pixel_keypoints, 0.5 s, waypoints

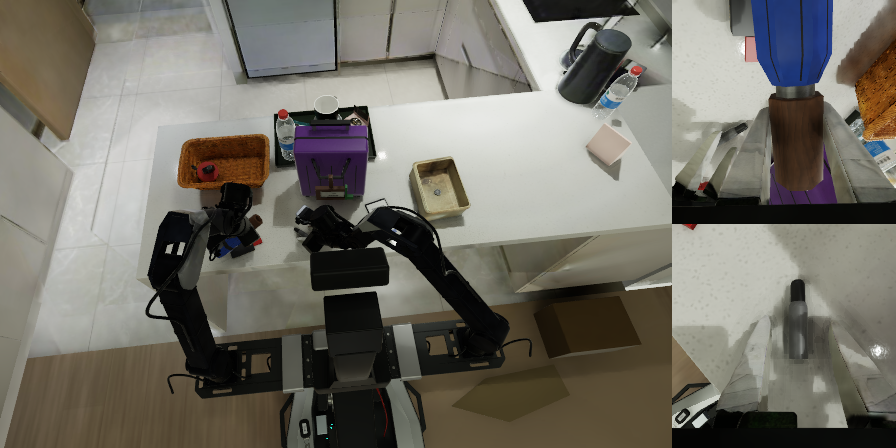R -96 30 1159, -57 -6 82, 59 -73 36, 40. L -256 10 1072, -2 5 100, -58 -81 3, 34. Camera 1065, -2 -46 -89

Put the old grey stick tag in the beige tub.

R490519505468519511471512499 L402502500410501500414510501
